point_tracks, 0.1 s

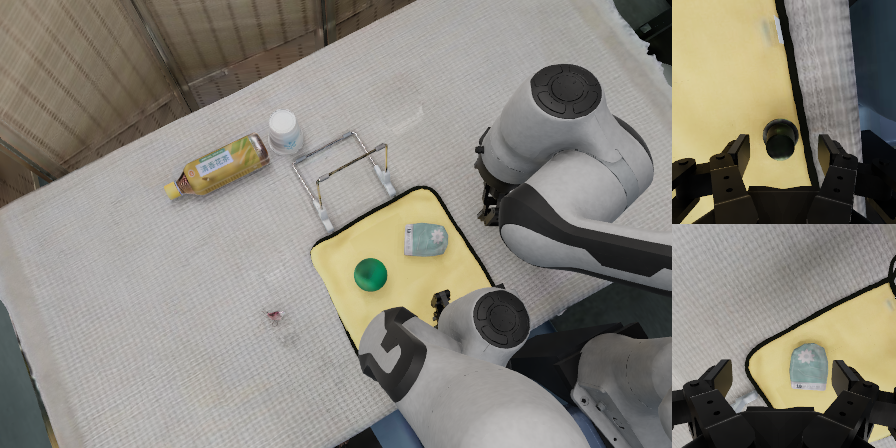R 238 -55 873, 0 25 97, -1 97 -25, 78. L 195 194 954, 0 25 97, 32 92 -24, 54. Camera 1018, 0 -26 -97
0: (505.5, 163.2, 0.757)
1: (481.3, 161.7, 0.886)
2: (485.1, 219.4, 0.861)
10: (461.6, 329.7, 0.838)
11: (453.9, 354.2, 0.946)
12: (438.3, 314.0, 0.963)

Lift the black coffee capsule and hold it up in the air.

0: (505.5, 163.1, 0.757)
1: (481.3, 161.6, 0.885)
2: (485.0, 219.3, 0.861)
10: (459.1, 328.9, 0.848)
11: (452.3, 353.6, 0.955)
12: (436.5, 313.9, 0.973)
